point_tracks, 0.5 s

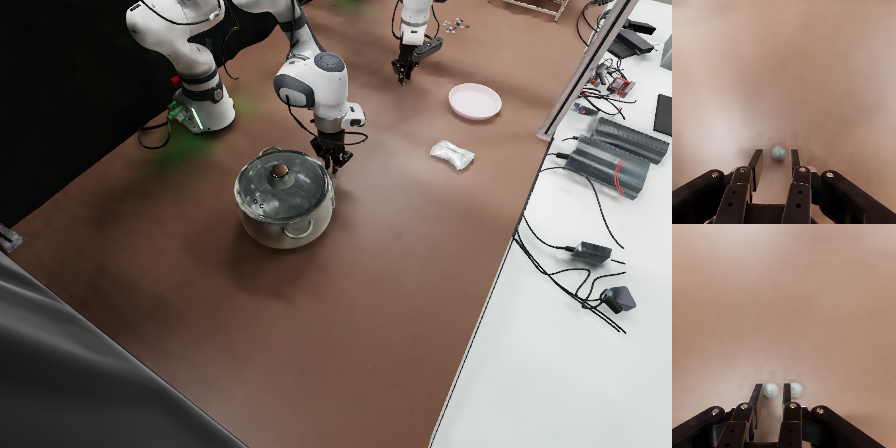R -13 -173 1101, 0 55 83, 84 46 -31, 23. L 254 -541 1336, 1 54 84, -79 52 -32, 31. Camera 855, 0 -54 -84
0: (331.2, 137.7, 1.001)
1: (325.8, 164.4, 1.108)
2: (337.5, 170.2, 1.095)
10: (410.0, 46.8, 1.235)
11: (399.5, 80.4, 1.327)
12: (409.6, 75.0, 1.344)

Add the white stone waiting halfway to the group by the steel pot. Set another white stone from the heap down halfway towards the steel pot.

0: (350.3, 97.4, 0.998)
1: (341.5, 127.1, 1.107)
2: (356.3, 133.9, 1.091)
10: (427.3, 15.4, 1.241)
11: (415.2, 50.9, 1.334)
12: (425.5, 46.4, 1.350)
